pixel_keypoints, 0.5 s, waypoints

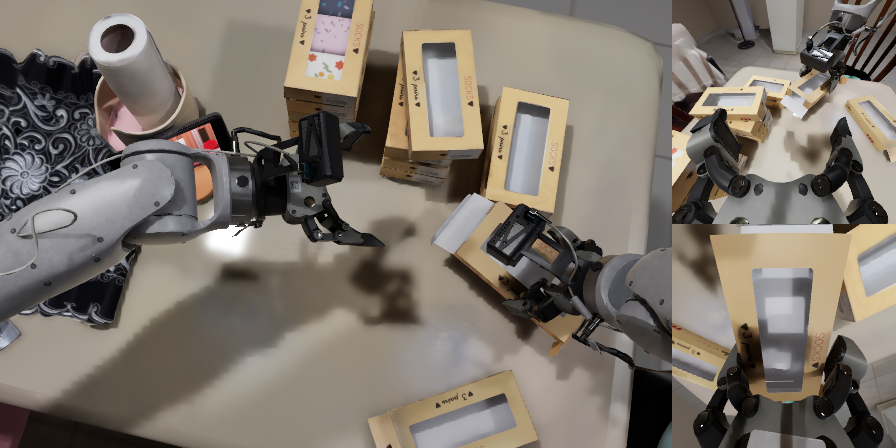R 262 66 806, -28 -4 96, 64 -75 16, 110. L 49 -42 700, 96 -5 27, 10 98 -19, 121. Camera 884, 0 -25 -97

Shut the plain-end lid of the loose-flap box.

R766587424669641425708510432 L454449553554533540548372539
